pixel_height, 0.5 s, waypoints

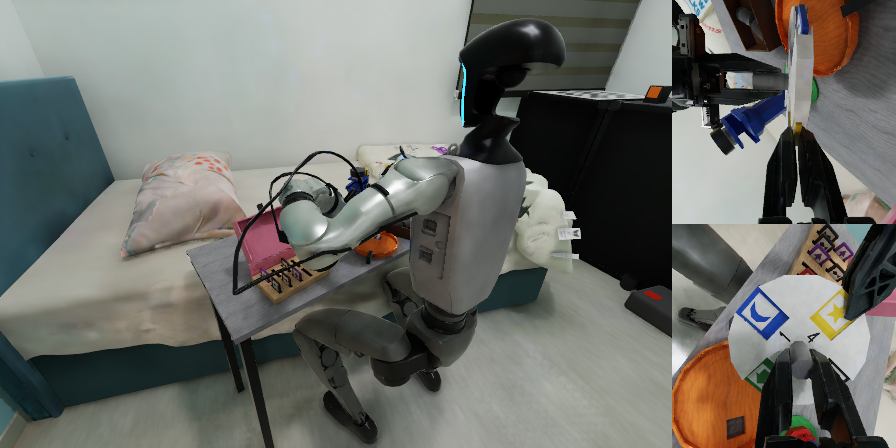R 81 358 676, -61 62 -48, -79 -52 33, 15. L 29 337 649, 43 59 68, -60 75 -26, 4. Camera 563, 0 49 87, 100 0 0

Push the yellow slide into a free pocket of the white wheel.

R367216207500500502485 L349214226500501500517
